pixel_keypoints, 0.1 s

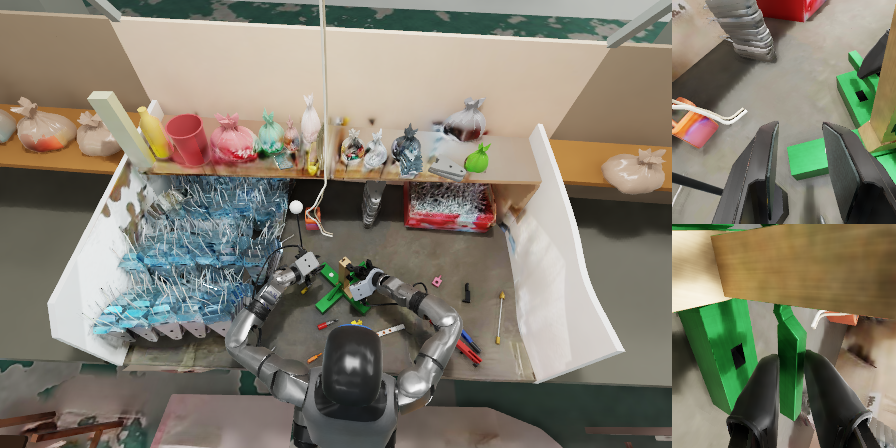R 65 155 1153, -61 -14 78, -35 -84 -42, 15. L -50 119 1104, 67 -28 68, 54 82 -20, 27. Camera 1120, 1 -56 -83

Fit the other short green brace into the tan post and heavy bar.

R545585499521573498520566503 L455578500489568499479545501
